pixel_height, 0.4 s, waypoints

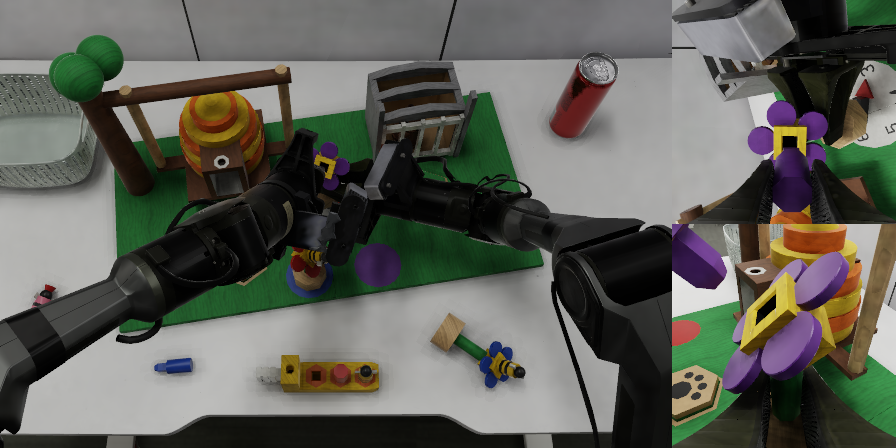R -13 766 409, -92 22 34, 34 -1 94, 15. L -29 678 361, 28 71 65, -27 71 -65, 17. Camera 889, 0 91 41, 100 0 0

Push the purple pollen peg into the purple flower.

R325180124500500500485 L313177205500500500483
